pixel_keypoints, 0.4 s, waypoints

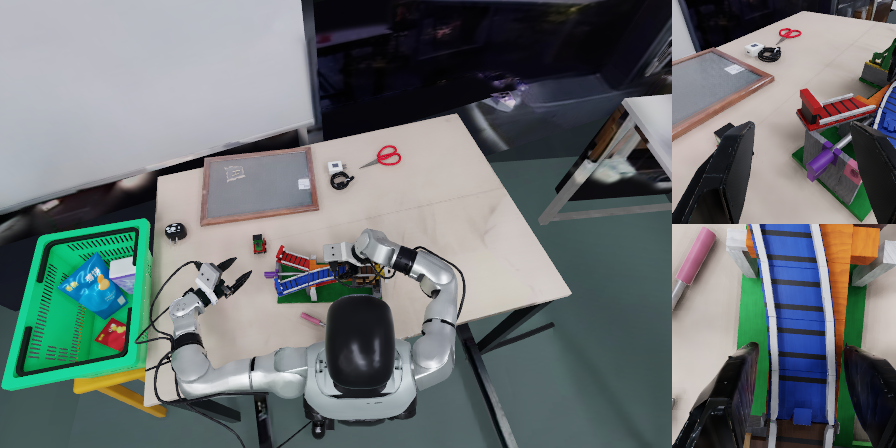R 8 127 1086, -46 49 74, -9 -86 51, 50. L -244 111 1011, 65 -56 52, 75 55 -36, 53. Camera 1095, -2 -51 -86

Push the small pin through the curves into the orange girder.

R529535485507584484504545488 L367610500
